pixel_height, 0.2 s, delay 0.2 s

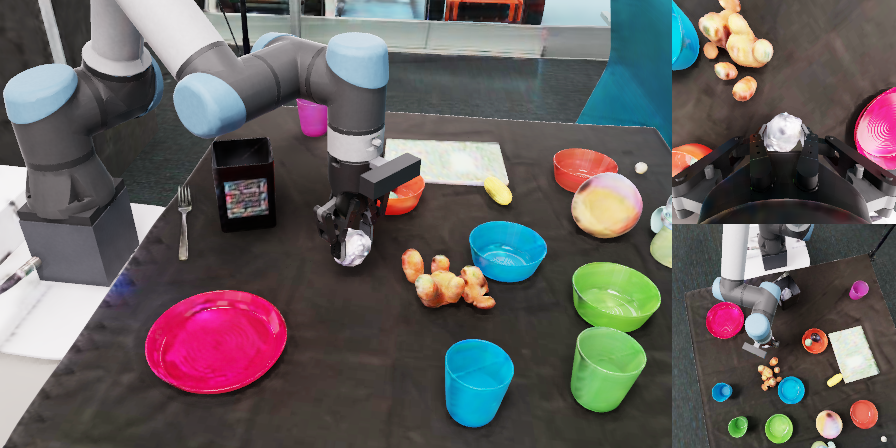R 25 532 724, -1 100 1, -72 0 -69, 47. Camera 601, 0 57 82, 100 0 0

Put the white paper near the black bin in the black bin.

R354237080499500499460
